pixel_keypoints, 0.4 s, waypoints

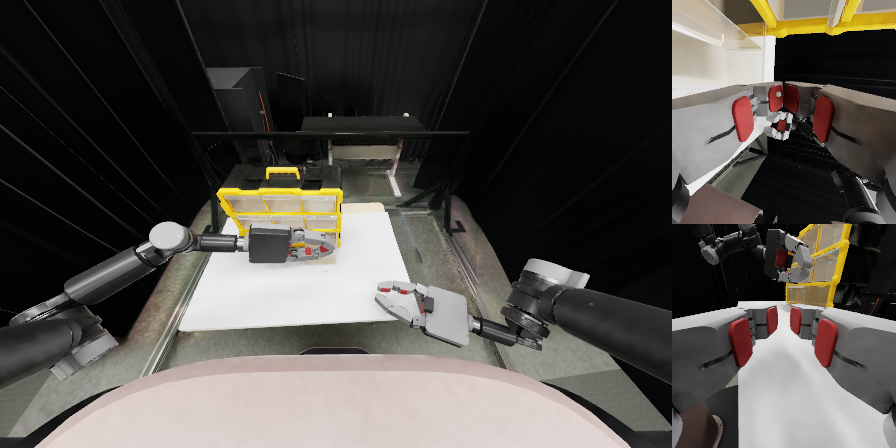R 140 228 631, -93 -24 26, 36 -70 62, 24. L -10 78 645, 93 7 35, 31 -67 -67, 9. Base. Camera 680, 0 -66 -75

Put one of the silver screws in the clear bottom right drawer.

R578620500540610500543592500 L461528509497525506494536516 B500500500
